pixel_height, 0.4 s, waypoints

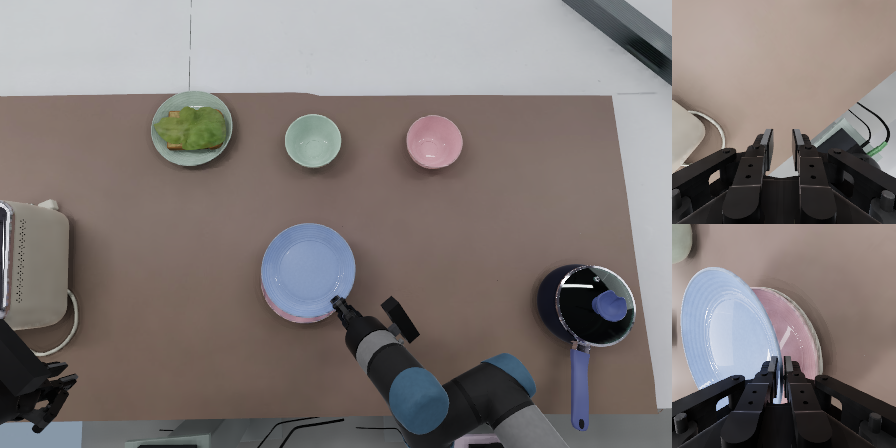R 15 767 -26, -38 81 44, 50 58 -64, 6. L -402 570 -123, 1 100 -3, 74 -3 -67, 18. Camera 869, 1 98 18, 100 -1 0

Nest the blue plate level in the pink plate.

R332309100500495500494 L058377300500500500500
